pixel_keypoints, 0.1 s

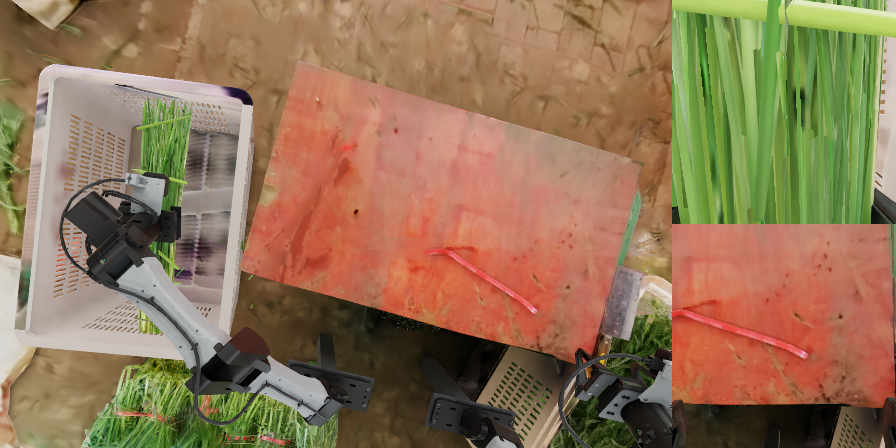R 456 232 667, 6 -49 87, 97 24 7, 98. L -367 -30 845, -8 -37 93, 99 11 13, 64. Camera 953, 5 2 -100

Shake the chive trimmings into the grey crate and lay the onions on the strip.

R817808500 L292510515323482516286477504
